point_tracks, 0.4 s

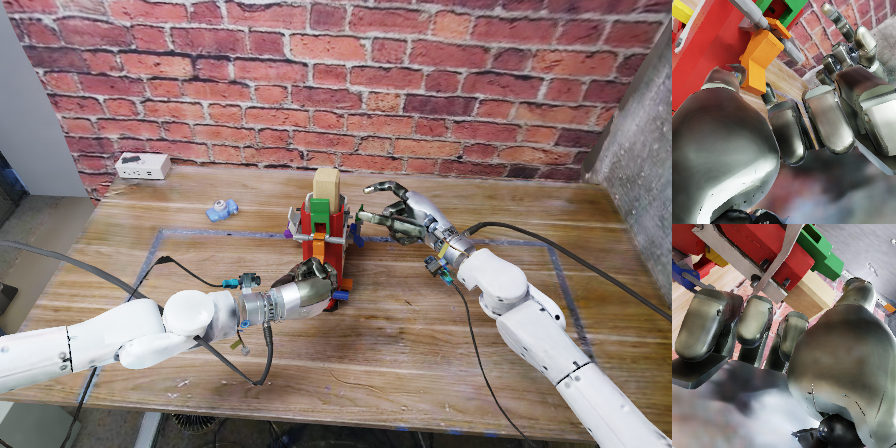R 59 -33 845, -99 -13 11, -17 58 -79, 70, tips -9 -121 249, -6 -204 250, 12 -136 156, 36 -137 150, 50 -146 133. L -38 81 868, 15 -62 77, 99 10 -11, 19, tips -39 156 226, -39 187 225, -16 150 130, 6 152 125, 21 163 111. Camera 880, 0 -68 -74
0: (428.9, 214.7, 0.831)
1: (369.0, 194.7, 0.881)
2: (363.7, 220.3, 0.809)
3: (-0.009, -0.121, 0.249)
4: (-0.006, -0.204, 0.250)
5: (0.012, -0.136, 0.156)
6: (0.036, -0.137, 0.150)
7: (0.050, -0.146, 0.133)
10: (304.4, 311.3, 0.775)
11: (326.5, 265.8, 0.865)
12: (307.2, 263.6, 0.870)
13: (-0.039, 0.156, 0.226)
14: (-0.039, 0.187, 0.225)
15: (-0.016, 0.150, 0.130)
16: (0.006, 0.152, 0.125)
17: (0.021, 0.163, 0.111)

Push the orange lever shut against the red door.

0: (428.8, 214.7, 0.831)
1: (368.9, 194.4, 0.882)
2: (363.5, 220.6, 0.808)
3: (-0.009, -0.122, 0.249)
10: (303.1, 317.4, 0.796)
11: (322.3, 270.9, 0.885)
12: (307.3, 269.2, 0.888)
